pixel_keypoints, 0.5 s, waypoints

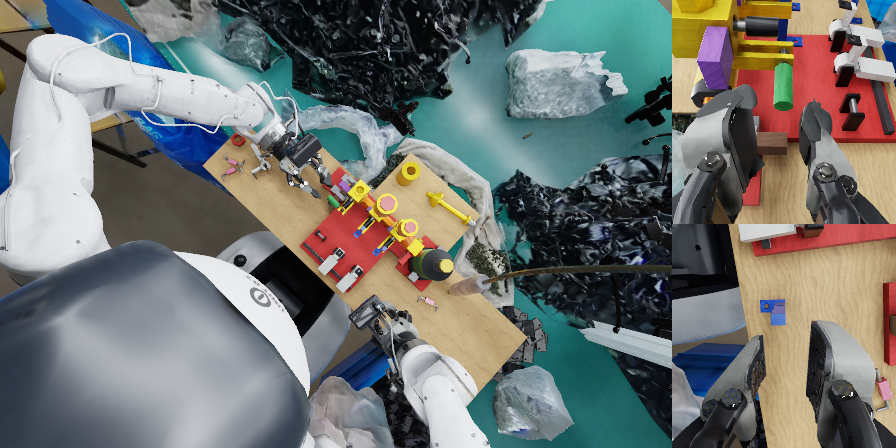R 98 201 807, -31 -32 89, 77 -64 4, 25. L -30 -80 829, 68 71 18, -70 70 -10, 24. Camera 985, 0 -8 -100

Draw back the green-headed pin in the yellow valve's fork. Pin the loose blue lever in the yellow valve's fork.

R561670543528636537544613537 L460411506488477513504454509
